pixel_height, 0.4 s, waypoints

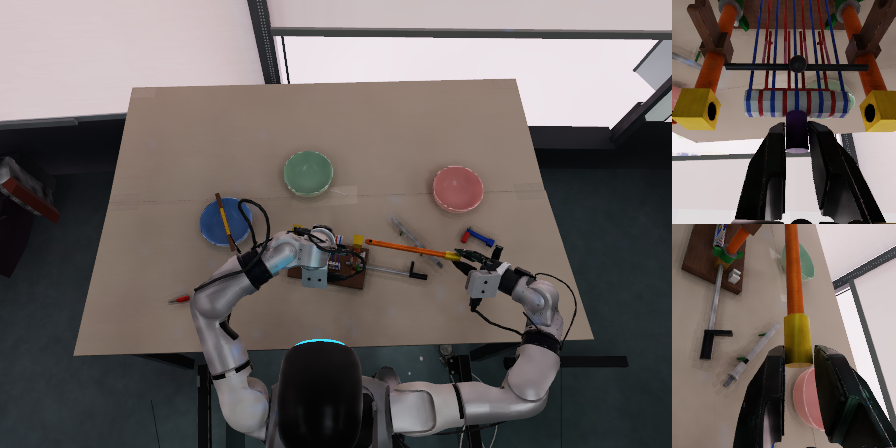R 256 878 295, -70 43 57, 15 -69 70, 17. L -21 862 338, 8 85 51, -99 -1 17, 14. Camera 1077, 0 92 39, 100 0 0

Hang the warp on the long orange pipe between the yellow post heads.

R454258197499500499485 L326234221502501499486
